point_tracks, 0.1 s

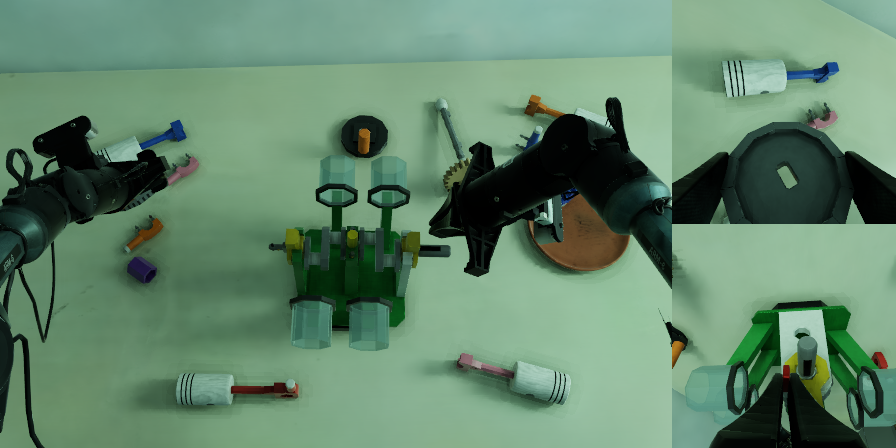R 133 4 781, -48 33 81, -13 89 -44, 4. L -291 -58 886, 6 -15 99, 92 -38 -11, 88. Camera 855, -1 -44 -90
0: (510.9, 190.6, 0.684)
1: (443.3, 218.3, 0.786)
2: (442.2, 235.5, 0.776)
10: (92.1, 191.4, 0.767)
11: (163.6, 167.8, 0.879)
12: (96.1, 197.6, 0.892)

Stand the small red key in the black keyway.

0: (498.0, 200.7, 0.680)
1: (432.3, 232.6, 0.781)
2: (432.9, 247.3, 0.772)
10: (92.9, 193.7, 0.750)
11: (158.5, 176.5, 0.862)
12: (119.8, 201.8, 0.874)
